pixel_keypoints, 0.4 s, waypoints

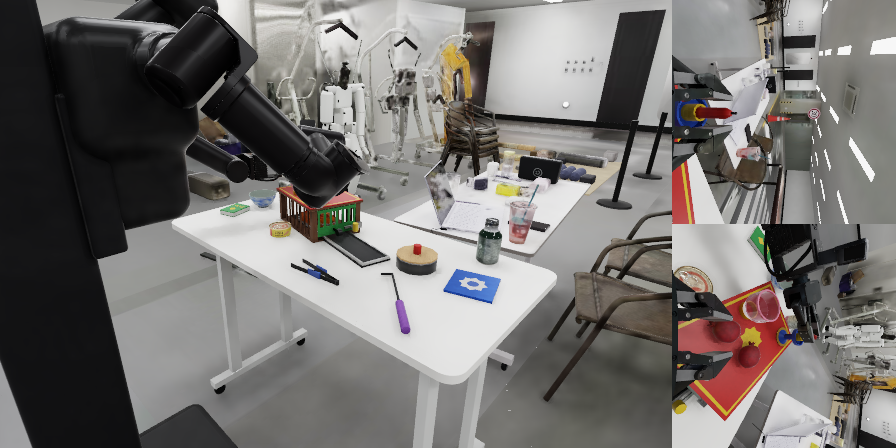R -78 -148 1309, 5 21 98, 100 1 -5, 38. L -72 -240 1513, 93 -13 34, 37 33 -87, 30. Camera 542, 0 -93 -36

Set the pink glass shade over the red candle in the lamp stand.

R472412491467431492488432491 L446408498481407495475402501
